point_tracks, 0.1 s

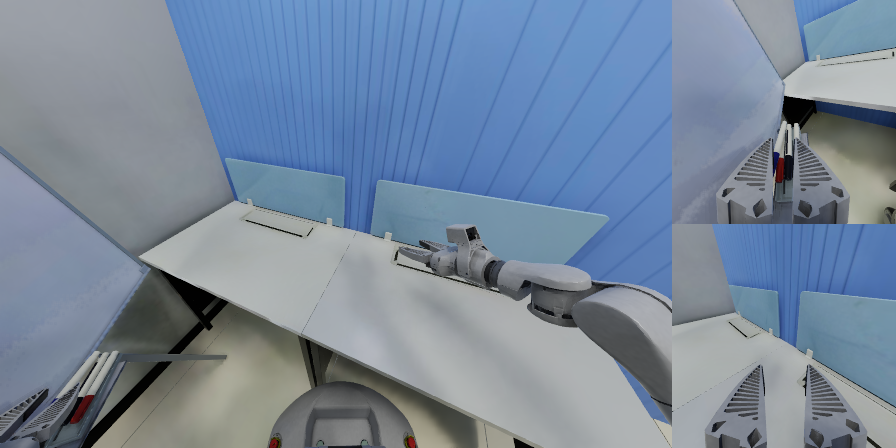R 251 75 634, -34 -11 93, 92 -23 31, 75. L -556 341 385, -44 0 90, 89 10 44, 35. Base. Camera 664, 0 -81 -59
0: (444.5, 256.6, 0.522)
1: (400.9, 250.8, 0.619)
2: (424.0, 243.0, 0.649)
10: (-14.6, 461.7, 0.278)
11: (77.4, 391.3, 0.397)
12: (34.8, 399.4, 0.373)
base: (0.000, 0.000, 0.000)

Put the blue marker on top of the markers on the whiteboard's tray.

0: (444.6, 256.6, 0.522)
1: (400.7, 250.9, 0.619)
2: (424.1, 242.9, 0.649)
10: (-18.6, 465.7, 0.272)
11: (81.4, 392.1, 0.395)
12: (26.7, 402.5, 0.365)
